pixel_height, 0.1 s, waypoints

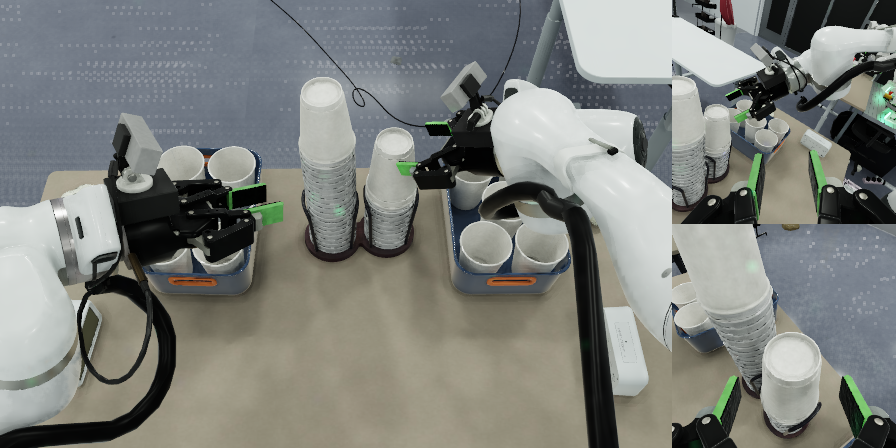R 109 783 656, -73 51 46, 54 1 84, 89. L -91 603 426, 87 25 42, 48 -33 -81, 44. Camera 1058, -1 83 55, 100 2 0

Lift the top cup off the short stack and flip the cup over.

R401147264500501500500 L265204454499500500501
